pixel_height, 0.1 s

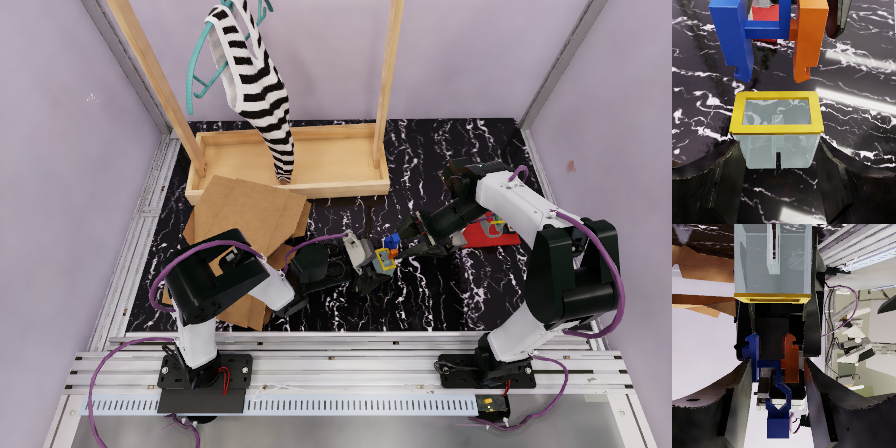R 118 685 349, -71 67 -22, 31 2 -95, 41. L 97 771 340, 95 11 30, 30 -1 -95, 54. Camera 853, -1 86 51, 100 2 0

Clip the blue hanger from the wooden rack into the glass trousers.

R395247162499500501459 L382266082500500500460
